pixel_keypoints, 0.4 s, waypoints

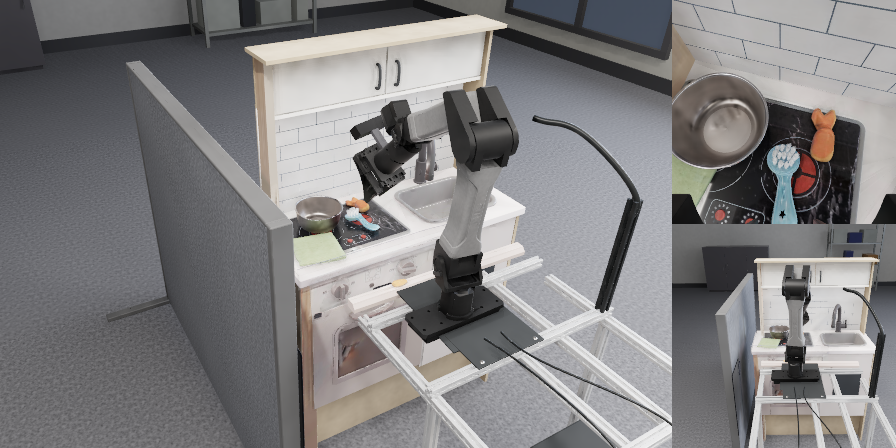R 91 -67 1429, -47 36 81, 71 -38 59, 42. Camera 801, 1 -85 -53

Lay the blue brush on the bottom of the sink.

R567438506530482502550467506
